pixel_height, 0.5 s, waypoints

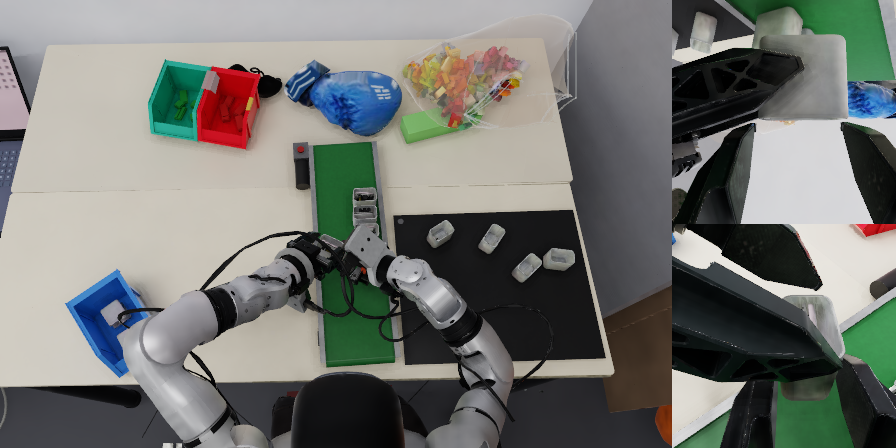R -6 885 315, -76 48 44, 51 2 86, 30. L -20 855 322, 50 58 64, -84 17 51, 50. Camera 1008, -1 92 39, 100 1 0

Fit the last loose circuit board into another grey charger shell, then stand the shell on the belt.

R339265125502490502486 L296251171493458466501
